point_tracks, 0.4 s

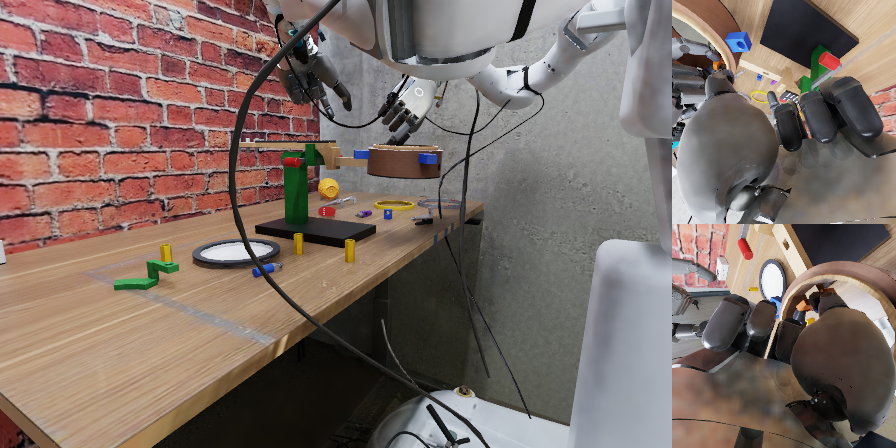R 117 -170 851, -60 61 52, 53 -17 83, 11, tips -59 -153 225, -58 -172 225, -30 -140 134, -6 -137 139, 10 -146 127. L 1 -235 795, 46 85 27, -52 1 85, 53, tips -66 140 220, -64 204 220, -28 153 120, -7 157 116, 12 161 110. Camera 242, 0 -98 -22
0: (426.8, 107.5, 0.789)
1: (385.0, 148.5, 0.838)
2: (390.8, 148.4, 0.864)
3: (-0.059, -0.153, 0.225)
4: (-0.058, -0.172, 0.225)
5: (-0.030, -0.140, 0.134)
6: (-0.006, -0.137, 0.139)
7: (0.010, -0.146, 0.127)
10: (309.3, 56.5, 0.762)
11: (327.9, 116.1, 0.826)
12: (346.1, 107.1, 0.764)
13: (-0.066, 0.140, 0.220)
14: (-0.064, 0.204, 0.220)
15: (-0.028, 0.153, 0.120)
16: (-0.007, 0.157, 0.116)
17: (0.012, 0.161, 0.110)

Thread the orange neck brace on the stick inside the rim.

0: (423.4, 107.6, 0.793)
1: (383.1, 148.3, 0.847)
2: (386.9, 148.3, 0.864)
4: (-0.058, -0.171, 0.225)
10: (309.4, 56.5, 0.762)
11: (327.6, 116.3, 0.827)
12: (346.4, 107.0, 0.763)
